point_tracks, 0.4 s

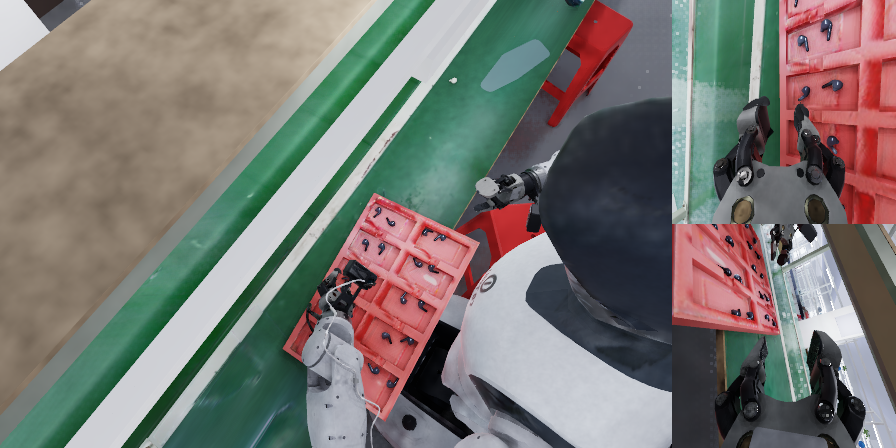R 367 -60 1011, -94 33 -11, -15 -66 -73, 57. L 6 138 965, 6 -48 87, 79 56 26, 31. Camera 1044, 0 -37 -93
0: (520.5, 185.8, 1.024)
1: (477.2, 210.8, 1.040)
2: (480.7, 189.6, 0.983)
10: (335.4, 313.7, 0.860)
11: (346.6, 285.9, 0.972)
12: (330.2, 274.8, 0.959)

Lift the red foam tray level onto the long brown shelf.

0: (522.2, 188.6, 1.031)
1: (479.6, 214.1, 1.047)
2: (483.3, 194.4, 0.989)
10: (338.4, 325.3, 0.853)
11: (348.0, 292.9, 0.962)
12: (331.7, 281.9, 0.944)
